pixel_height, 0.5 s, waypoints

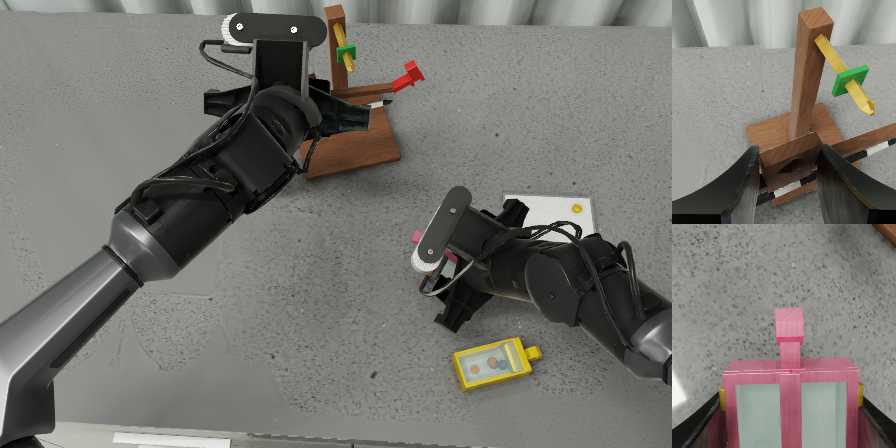R 107 659 299, -32 84 45, 55 -22 81, 61. L -58 506 418, 11 62 77, 99 0 -14, 29. Camera 715, -4 88 47, 100 4 0

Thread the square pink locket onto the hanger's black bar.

R443177103553545557459 L301094209500500500471
